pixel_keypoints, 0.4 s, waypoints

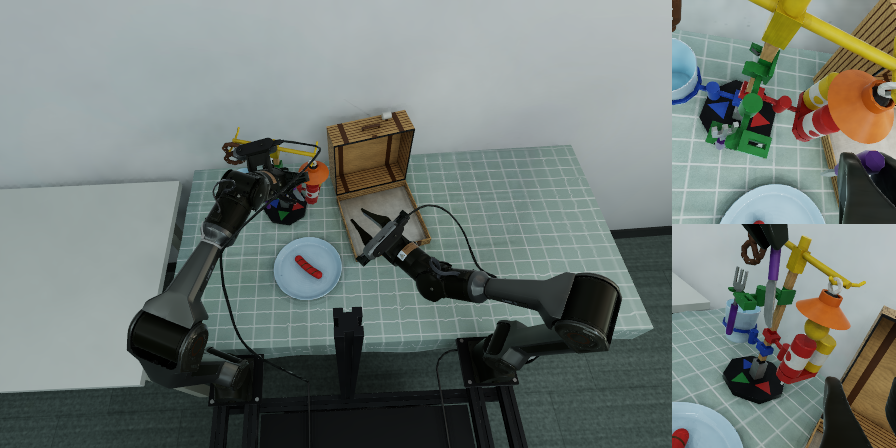R 54 -12 853, -65 -60 47, 69 -72 5, 25. L -111 -98 857, 22 -20 96, 95 -17 -25, 10. Camera 981, -2 -50 -87

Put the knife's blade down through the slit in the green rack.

R603561462548524457564500473 L420435475444423482434422476
